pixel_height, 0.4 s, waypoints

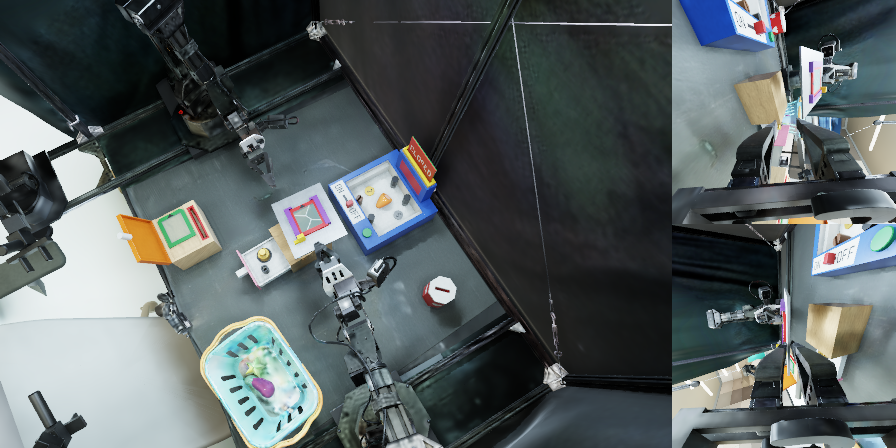R -34 982 254, -36 32 88, 18 95 -27, 4. L -157 1058 439, 54 23 -81, 1 -96 -27, 29. Camera 1193, 0 95 30, 100 0 0

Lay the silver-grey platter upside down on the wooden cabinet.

R318256148522482519496 L269184133489500512501
